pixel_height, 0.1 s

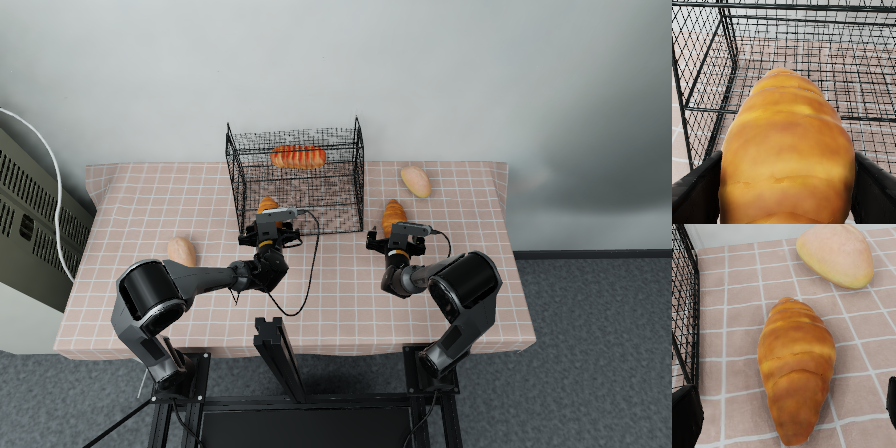R 175 925 509, 10 52 85, 99 0 -12, 99. L -151 876 508, -12 52 85, 99 1 13, 63. Camera 1003, 2 87 50, 100 -2 0

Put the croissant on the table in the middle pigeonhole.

R395232079500500500501 L274221124500503501459
